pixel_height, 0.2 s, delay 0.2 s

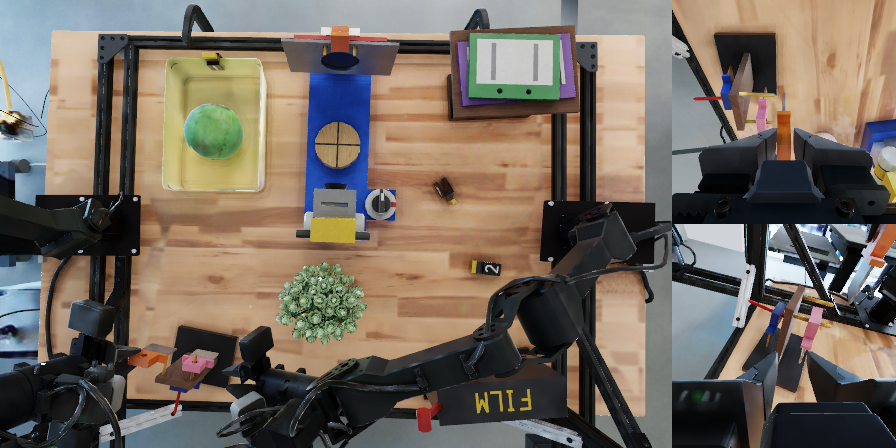R -182 605 -236, -88 48 -3, -14 -19 97, 24. L -304 525 -177, 31 95 -3, 18 -2 98, 12. Camera 737, -2 100 3, 100 2 0

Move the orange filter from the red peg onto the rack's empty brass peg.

R232379132500500500501 L141349189503500500488
